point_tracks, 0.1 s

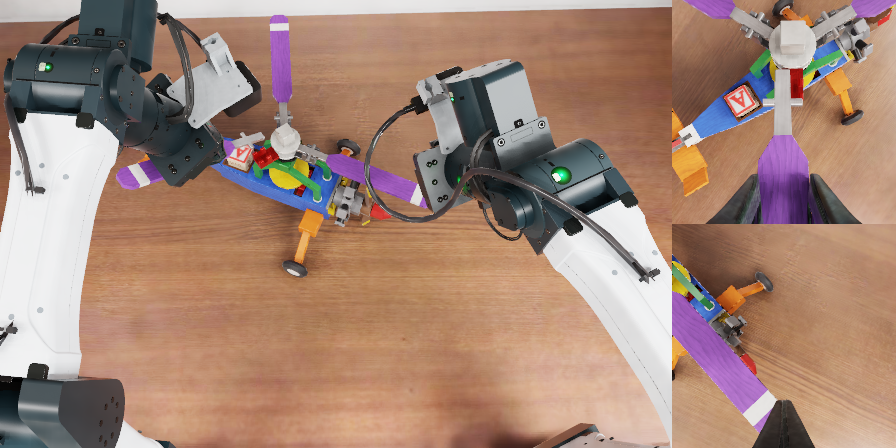R 116 -74 720, -22 -19 96, 92 -37 14, 0. L -142 -88 710, 31 8 95, 60 76 -26, 25. Camera 904, -1 -36 -93
0: (485.0, 171.3, 0.605)
1: (429.9, 162.4, 0.718)
2: (445.6, 156.1, 0.721)
10: (146.5, 121.4, 0.596)
11: (220.8, 160.4, 0.704)
12: (199.1, 131.6, 0.715)

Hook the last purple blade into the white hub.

0: (484.7, 171.2, 0.605)
1: (429.7, 162.3, 0.718)
2: (445.4, 156.0, 0.721)
10: (154.7, 127.9, 0.617)
11: (221.9, 161.1, 0.726)
12: (212.6, 148.8, 0.732)
